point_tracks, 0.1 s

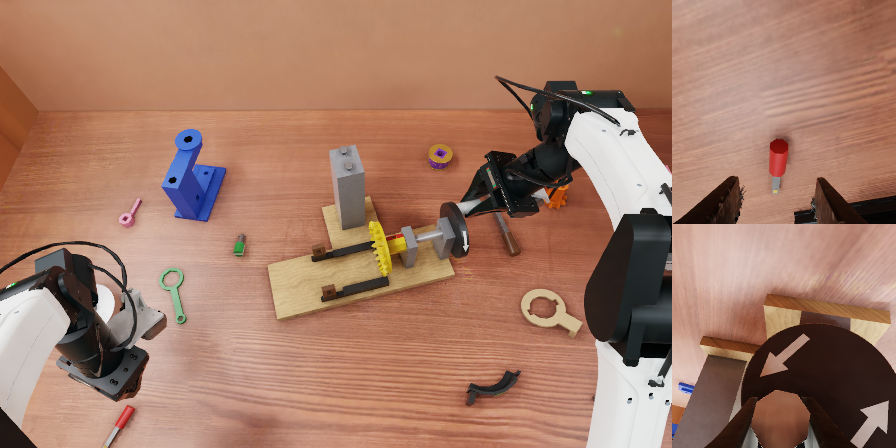R 221 -28 743, -53 41 75, 24 91 -33, 21. L -316 235 673, -3 64 76, 91 33 -24, 36. Camera 754, -6 -49 -87
0: (533.4, 170.4, 0.654)
1: (466.9, 195.6, 0.750)
2: (475.3, 218.0, 0.736)
10: (92.4, 347.4, 0.581)
11: (138.6, 390.3, 0.666)
12: (108.7, 374.9, 0.680)

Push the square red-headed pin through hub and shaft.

0: (533.3, 170.4, 0.653)
1: (469.0, 201.2, 0.746)
2: (473.2, 212.3, 0.740)
10: (87.4, 349.1, 0.581)
11: (132.0, 395.5, 0.662)
12: (101.4, 379.4, 0.676)
